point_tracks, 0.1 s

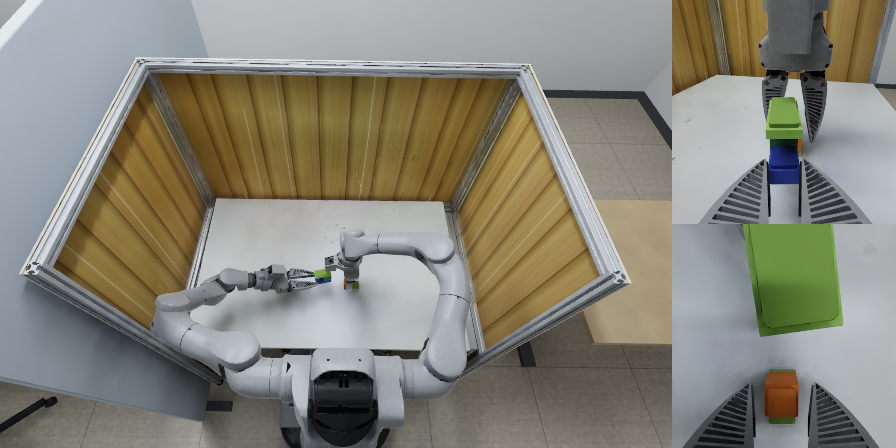R 49 238 1475, -1 54 84, -7 -84 54, 57. L -88 222 1430, 90 6 43, 20 83 -52, 30. Camera 1416, 1 -53 -85
0: (349.0, 269.1, 1.374)
1: (348.7, 290.5, 1.454)
2: (347.0, 273.1, 1.496)
10: (285.1, 279.8, 1.378)
11: (315.0, 285.2, 1.417)
12: (312.9, 273.8, 1.443)

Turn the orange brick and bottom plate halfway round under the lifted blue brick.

0: (349.1, 269.2, 1.373)
1: (348.6, 290.4, 1.454)
2: (347.0, 273.3, 1.495)
10: (285.1, 279.8, 1.379)
11: (314.3, 281.7, 1.425)
12: (313.5, 277.2, 1.435)
